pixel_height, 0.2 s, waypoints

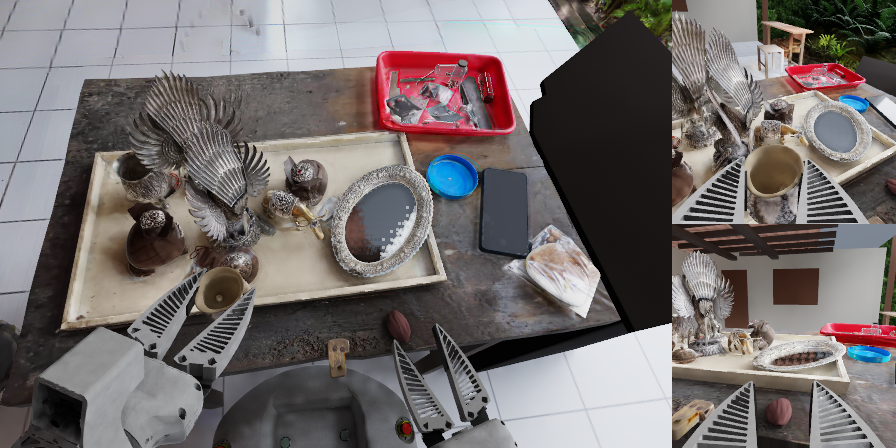R 143 520 100, -34 12 93, 94 -1 34, 54. L -110 424 139, 30 47 83, 94 0 -34, 54. Base. Camera 568, 5 87 48, 100 -5 0

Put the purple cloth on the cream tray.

R418350041499503501502 L224291144500500500481 B500500500
